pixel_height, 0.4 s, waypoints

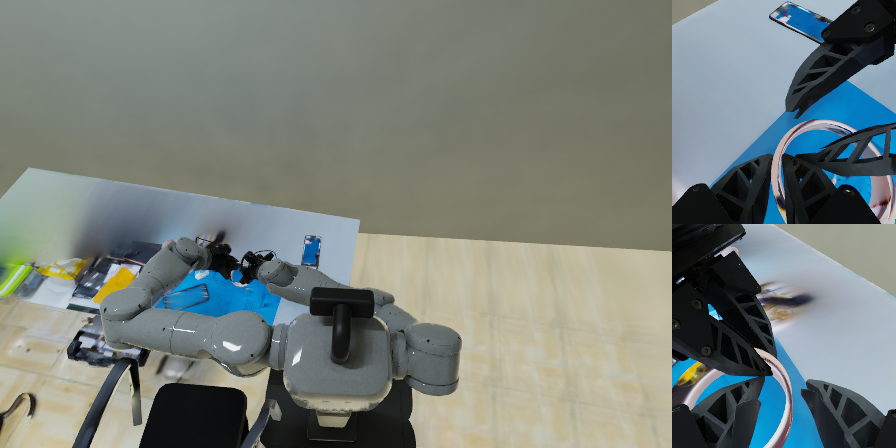R -308 1176 594, -60 63 50, 65 0 76, 35. L -346 1182 600, 49 82 30, 53 0 -85, 6. Camera 1265, 1 83 55, 100 -2 0

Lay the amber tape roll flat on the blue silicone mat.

R247266085500500501465 L238265083500500500494
